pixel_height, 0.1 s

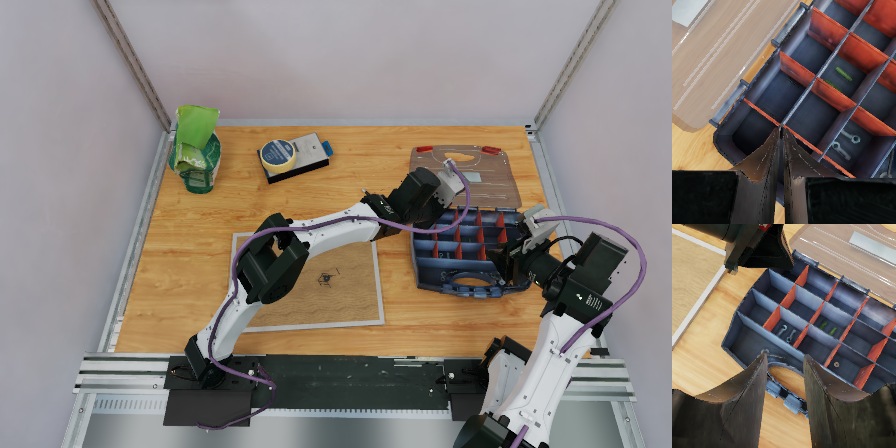R 310 744 359, -46 40 80, 87 -1 50, 29. L 230 852 508, 71 55 44, 52 1 -85, 2. Camera 969, -2 87 49, 100 2 0

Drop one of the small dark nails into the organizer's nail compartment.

R496250225500500500501 L446206126503490489498
